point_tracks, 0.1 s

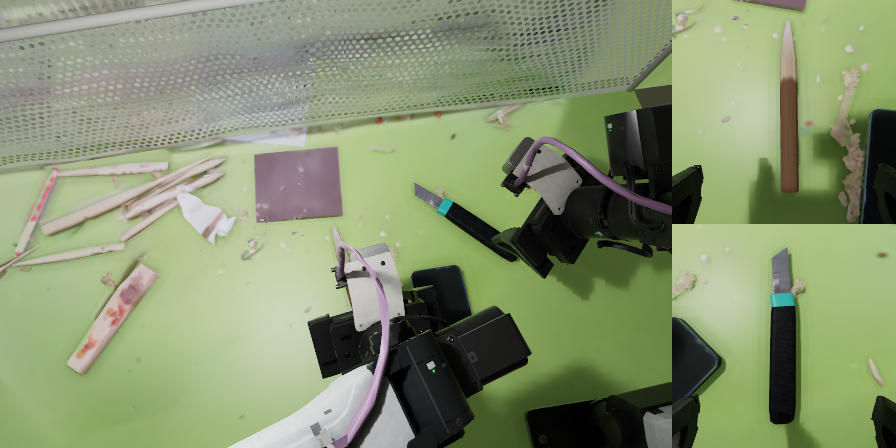R 236 -14 620, -39 -2 92, 60 -76 24, 90. L 37 106 584, -15 -19 97, 96 -26 10, 90. Camera 708, 0 -30 -95
0: (605.1, 212.7, 0.509)
1: (498.2, 246.3, 0.606)
2: (541.9, 181.6, 0.633)
10: (393.1, 358.0, 0.467)
11: (409.4, 299.4, 0.589)
12: (322.7, 324.8, 0.578)

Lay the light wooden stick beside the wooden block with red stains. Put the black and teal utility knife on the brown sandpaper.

0: (605.1, 212.8, 0.509)
1: (498.5, 246.2, 0.607)
2: (541.7, 182.3, 0.633)
10: (393.4, 358.2, 0.470)
11: (409.1, 300.1, 0.591)
12: (324.0, 324.9, 0.581)
